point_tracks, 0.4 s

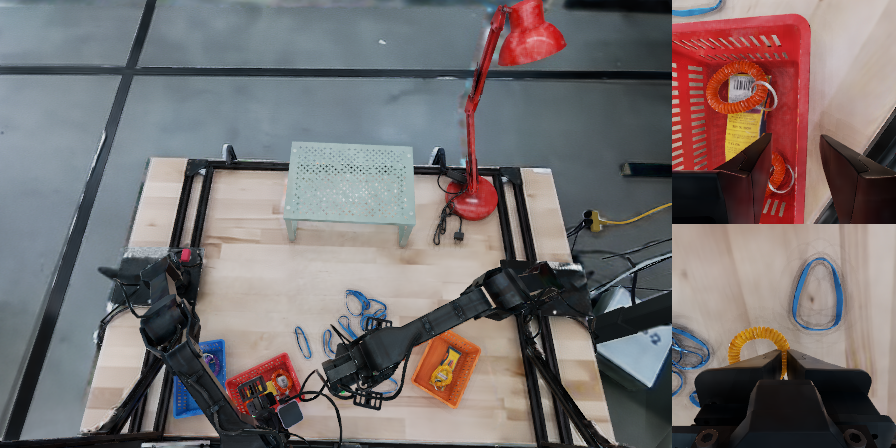R 81 322 913, 1 42 91, -19 89 -41, 3. L -136 415 879, 8 16 98, 43 89 -18, 31. Camera 1019, 1 -43 -90
0: (375.5, 358.9, 0.804)
1: (372.1, 359.7, 0.918)
2: (370.6, 370.3, 0.908)
10: (259.8, 431.7, 0.761)
11: (278.9, 423.8, 0.874)
12: (269.6, 401.3, 0.883)

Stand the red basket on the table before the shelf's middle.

0: (375.4, 359.0, 0.804)
1: (372.0, 360.5, 0.917)
2: (370.7, 369.6, 0.909)
10: (259.7, 431.8, 0.761)
11: (278.6, 423.0, 0.874)
12: (270.1, 402.5, 0.883)
